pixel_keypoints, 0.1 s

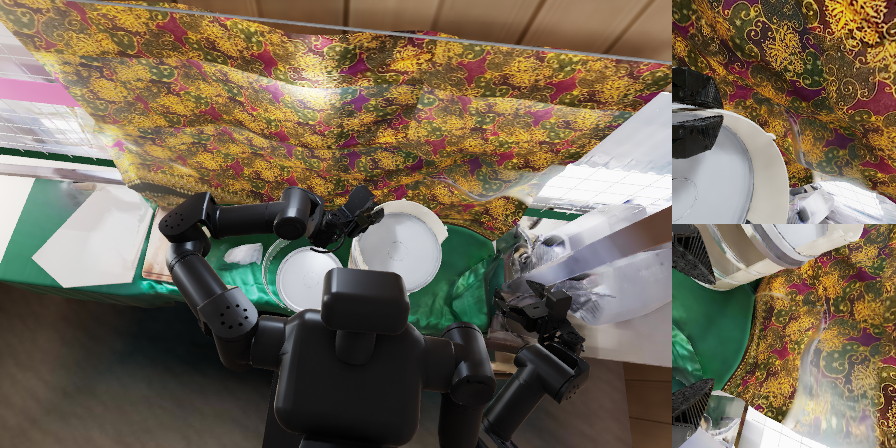R 498 167 1160, -22 -54 81, 97 -20 13, 95. L 125 -44 1165, 60 -24 76, 63 73 -26, 7. Camera 1500, 2 -34 -94

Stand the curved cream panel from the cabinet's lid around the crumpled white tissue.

L520485475546472477542466475
